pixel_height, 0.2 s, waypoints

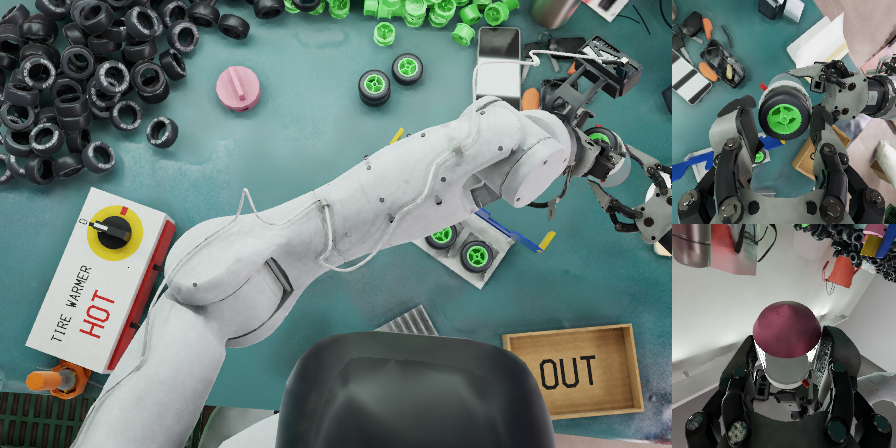R 366 1086 266, -65 15 75, -69 31 -66, 60. L 324 1007 275, 62 75 24, 65 -32 -69, 49. Camera 1299, 0 99 17, 100 0 0

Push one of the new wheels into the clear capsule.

R610167212500500500459 L598147284500500500458
